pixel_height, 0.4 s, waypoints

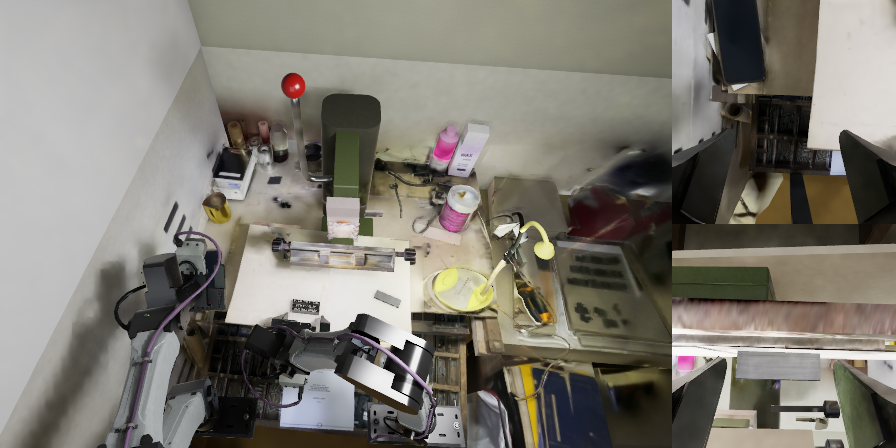R -61 930 310, 6 84 53, -100 1 9, 86. L -293 833 347, 3 71 70, 100 -1 -4, 87. Camera 947, 2 84 54, 100 -2 0

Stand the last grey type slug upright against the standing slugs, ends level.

R315332037477522500501 L204291114500500500501
